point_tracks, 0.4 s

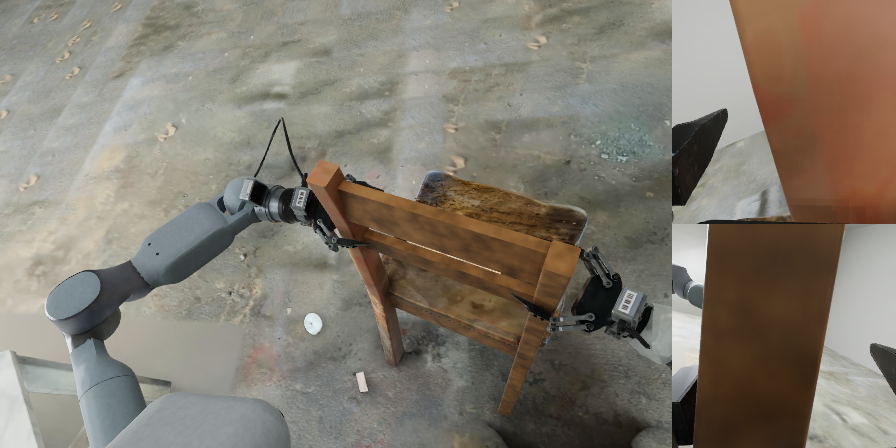R 283 64 673, -84 -45 31, 49 -87 5, 91. L 69 -12 781, 85 13 -52, -24 96 -16, 94. Camera 1419, -21 -54 -81
0: (610.6, 308.5, 0.636)
1: (509.9, 300.2, 0.670)
2: (544.9, 234.5, 0.675)
10: (318.2, 209.6, 0.844)
11: (368.3, 249.3, 0.772)
12: (383.4, 185.9, 0.791)

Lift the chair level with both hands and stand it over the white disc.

0: (613.0, 310.5, 0.634)
1: (519.0, 286.8, 0.672)
2: (542.8, 246.3, 0.673)
10: (314.8, 210.1, 0.845)
11: (368.8, 236.1, 0.778)
12: (377.0, 195.2, 0.790)
